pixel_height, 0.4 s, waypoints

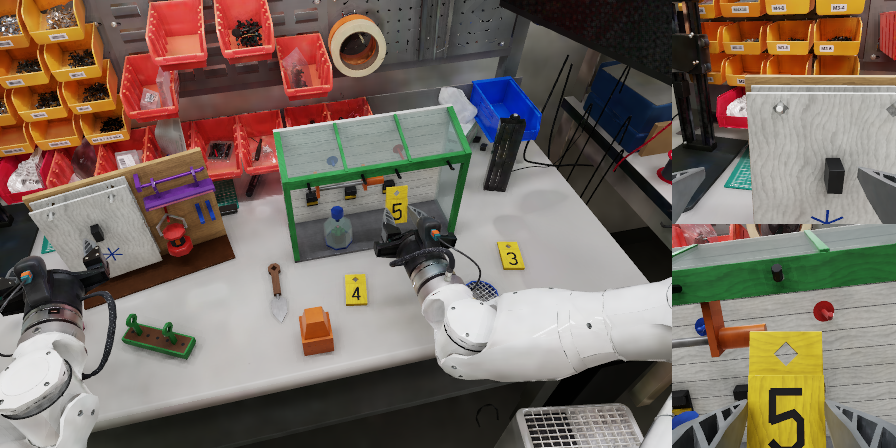R 96 630 615, -24 6 97, 97 11 23, 41. L -469 563 477, -40 16 90, 91 0 41, 82. Camera 774, -3 73 69, 100 3 0

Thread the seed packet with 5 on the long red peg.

R407201139517503497459 L058255211500500500501
